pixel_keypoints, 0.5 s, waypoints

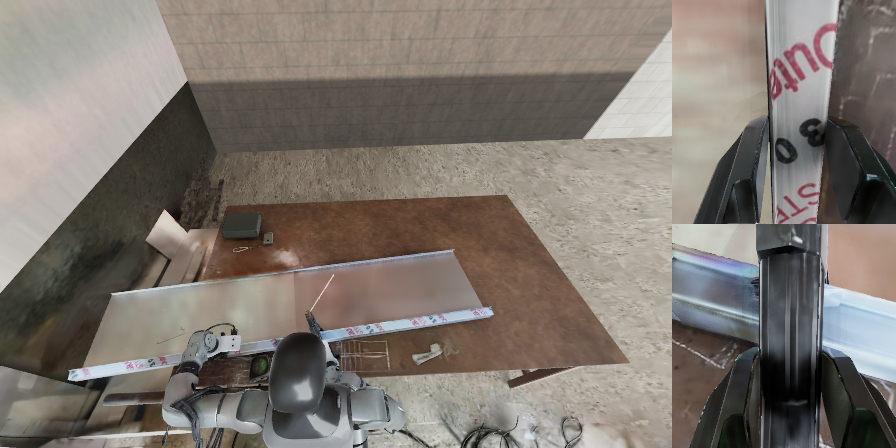R -56 454 937, -32 -21 93, 91 -33 24, 28. L -406 471 936, 12 60 79, 13 78 -61, 30. Camera 1052, 0 -66 -75

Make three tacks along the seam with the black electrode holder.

R492692487476663485481659481 L374680501391695510392686491
